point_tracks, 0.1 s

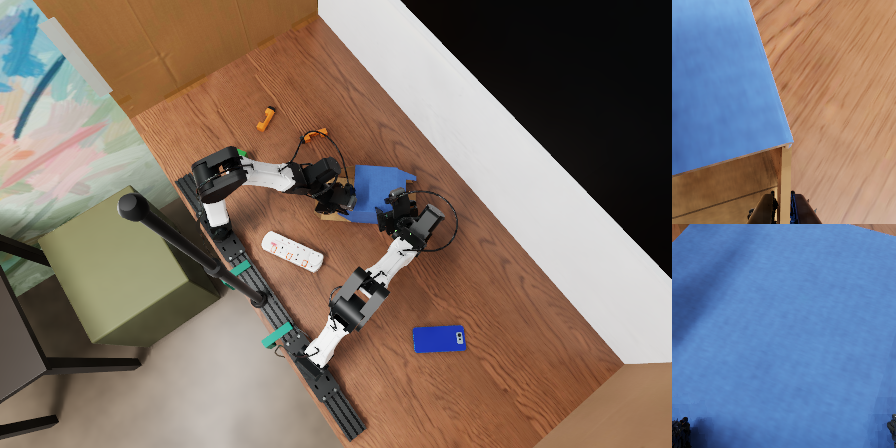R 166 -55 1312, -30 -56 77, 93 -34 12, 74. L 30 -41 1352, 64 49 59, -37 87 -32, 2. Camera 1349, 1 -31 -95
0: (406.4, 228.3, 1.220)
1: (375.7, 211.1, 1.307)
2: (403.6, 201.0, 1.318)
10: (320.4, 190.9, 1.281)
11: (344.1, 214.3, 1.348)
12: (346.7, 208.2, 1.355)

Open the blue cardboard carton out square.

0: (406.3, 228.4, 1.222)
1: (375.8, 211.7, 1.309)
2: (403.7, 201.6, 1.320)
10: (320.1, 190.9, 1.282)
11: (342.7, 216.9, 1.346)
12: (347.6, 205.5, 1.359)
